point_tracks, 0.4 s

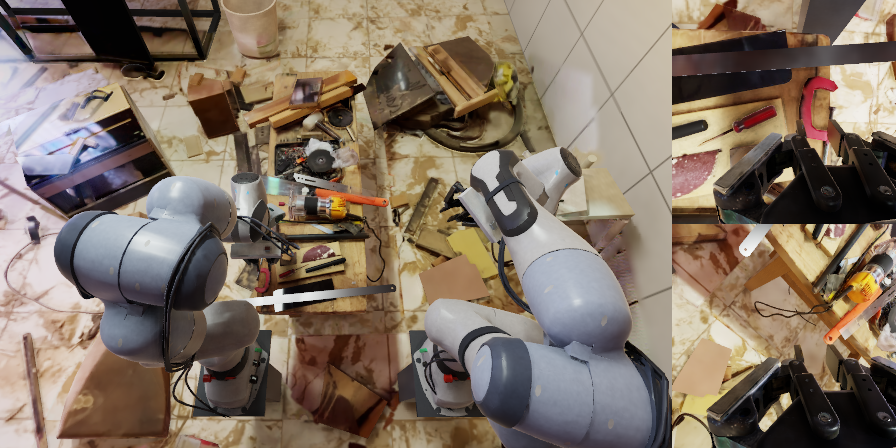R 309 -28 1000, -44 27 86, -62 -78 -7, 30. L -223 135 1133, 0 73 68, -100 4 -4, 30. Camera 1118, 0 -48 -88
0: (481.9, 199.5, 0.898)
1: (453.3, 221.0, 1.002)
2: (442.5, 206.8, 0.999)
10: (259.0, 240.2, 1.051)
11: (256.6, 267.4, 1.132)
12: (272.6, 266.7, 1.134)

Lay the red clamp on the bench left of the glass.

0: (481.9, 199.5, 0.897)
1: (453.3, 221.0, 1.002)
2: (442.4, 206.7, 0.999)
10: (255.2, 224.4, 0.995)
11: (253.4, 253.1, 1.079)
12: (270.1, 252.5, 1.080)
